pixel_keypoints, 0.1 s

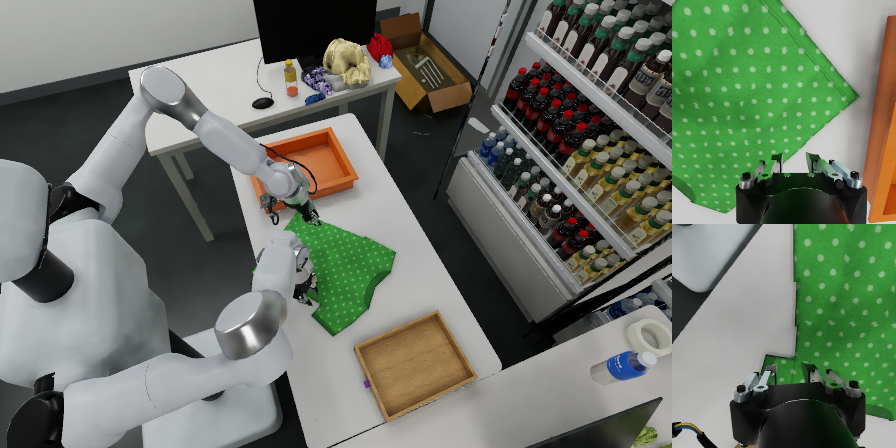R -69 232 1134, 25 58 77, 44 -78 45, 33. L -59 -13 1253, 36 36 86, -29 -83 47, 32. Camera 1131, 0 -55 -84

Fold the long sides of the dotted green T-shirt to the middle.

R467576522477615517483598515 L483470508496482507497507505
